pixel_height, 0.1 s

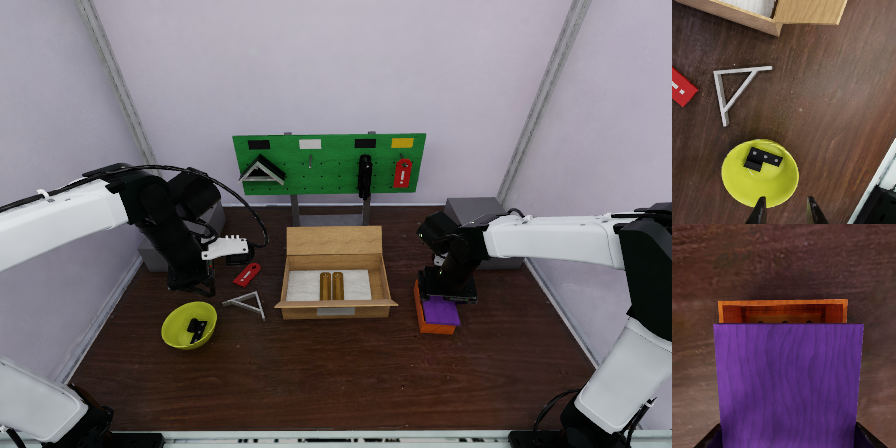R 241 597 455, 0 98 21, 100 2 -8, 73. L -243 476 389, 16 98 8, 33 2 -94, 24. Camera 664, 0 63 77, 100 0 0

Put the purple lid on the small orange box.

R439299065501498498459 L209287188500500500501
